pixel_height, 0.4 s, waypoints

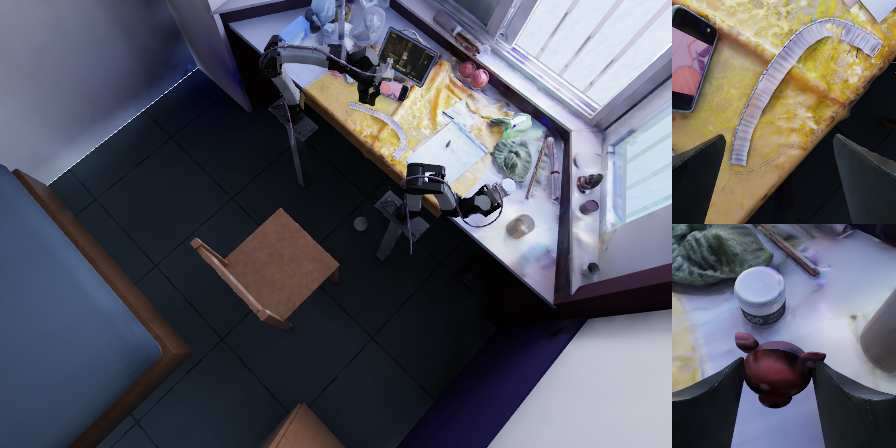R 632 1557 576, 85 28 45, 47 2 -88, 54. L 152 1428 976, 69 73 -5, -7 0 -100, 86. Camera 1650, 0 96 29, 100 0 0

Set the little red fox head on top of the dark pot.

R533200151499536500459 L374094223500500500501
